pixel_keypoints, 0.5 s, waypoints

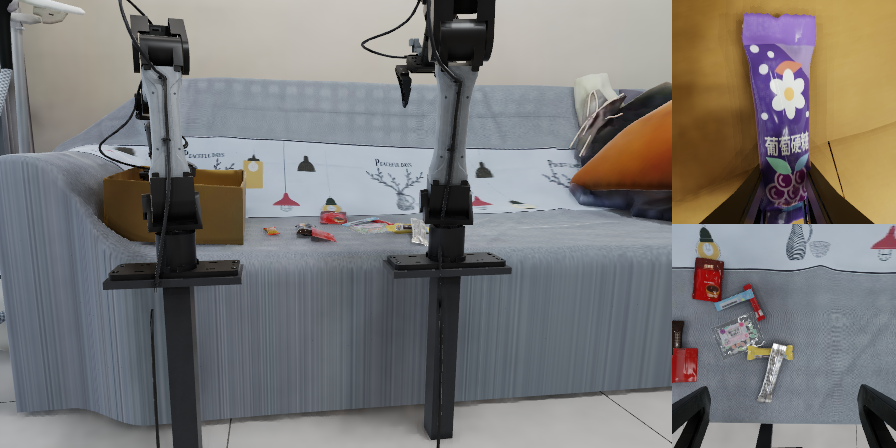R 202 -276 1069, -5 79 61, 99 -5 15, 98. L -393 -43 1140, 4 94 33, 99 1 -15, 24. Camera 226, 0 -98 -18

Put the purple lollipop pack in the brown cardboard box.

L328397504343471506329470505
